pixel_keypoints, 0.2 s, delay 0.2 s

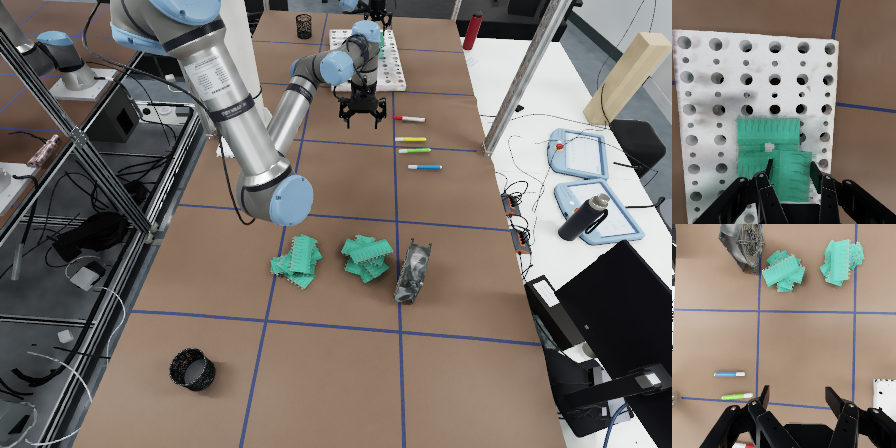R 87 -321 1143, 3 58 81, -100 -3 6, 87. L 212 -972 1758, 6 65 76, 100 -4 -4, 60. Camera 1004, 1 -58 -82

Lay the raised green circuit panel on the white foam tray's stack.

R513401505528444505493440499 L542178500546217500536218500
